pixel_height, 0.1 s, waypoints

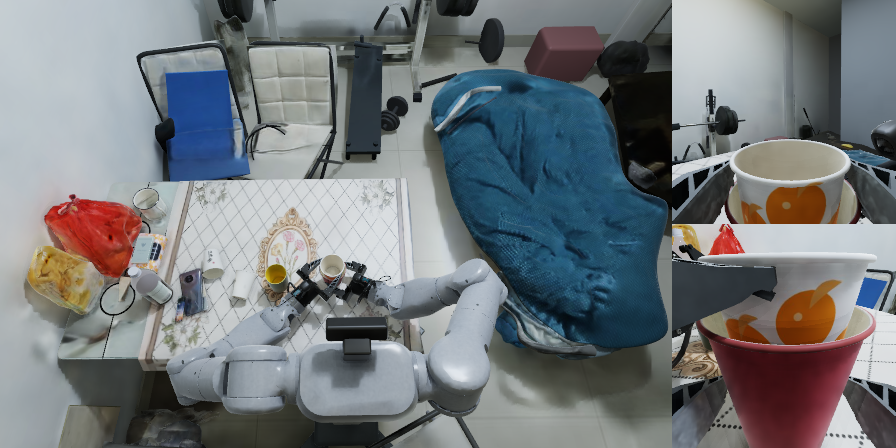R -17 1261 489, -84 22 49, 50 0 87, 76. L -21 1198 489, 69 -12 71, 72 0 -70, 76. Camera 1315, -1 88 48, 100 1 0

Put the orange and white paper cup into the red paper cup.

R333274054499500499493 L332267117499500501507
